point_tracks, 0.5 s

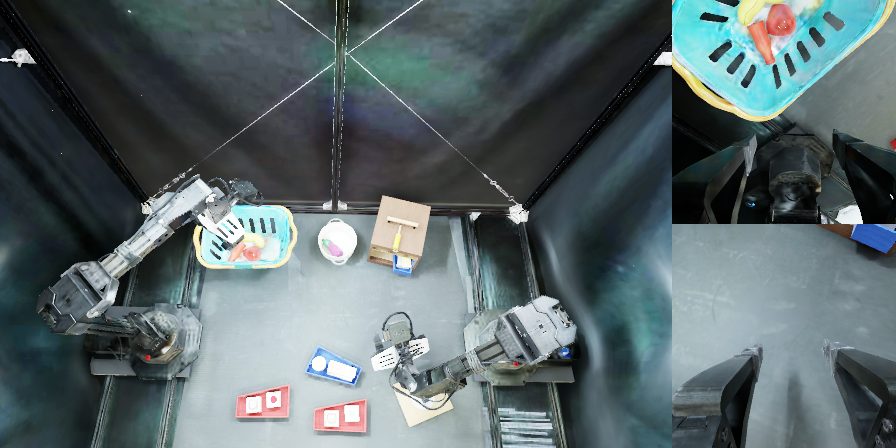R 139 291 1177, -24 -40 88, 95 -29 13, 48. L -287 39 1084, -3 45 89, 74 61 -28, 62. Camera 1252, 2 -43 -90
0: (403.7, 360.8, 1.071)
1: (375.3, 334.7, 1.173)
2: (398.5, 326.8, 1.181)
10: (210.8, 217.2, 0.977)
11: (232.6, 249.6, 1.072)
12: (210.7, 229.5, 1.095)

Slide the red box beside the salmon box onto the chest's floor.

0: (407.6, 401.0, 1.024)
1: (369.5, 388.2, 1.112)
2: (378.1, 374.2, 1.126)
10: (210.8, 217.1, 0.977)
11: (232.5, 249.6, 1.073)
12: (210.7, 229.6, 1.095)
